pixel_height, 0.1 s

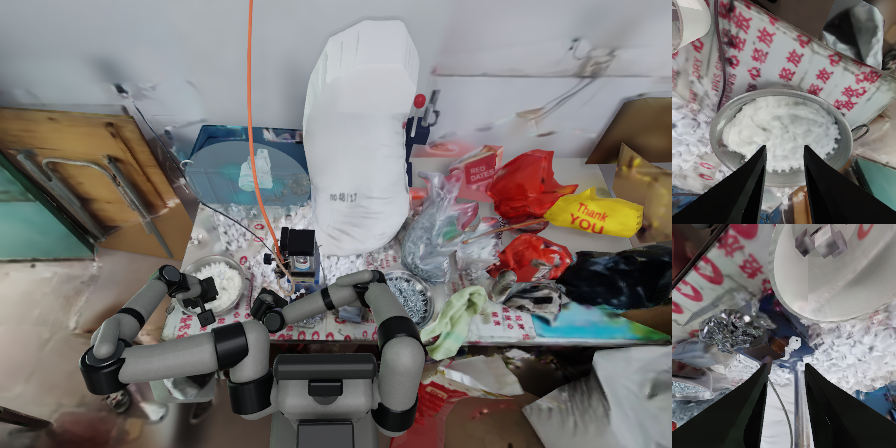R -156 1182 473, 28 90 34, -81 3 58, 30. L -389 1128 465, -1 99 11, -90 4 -43, 30. Camera 1302, 2 83 56, 100 -3 0

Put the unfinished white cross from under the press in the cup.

R275301114497522499499 L207300173500500500501
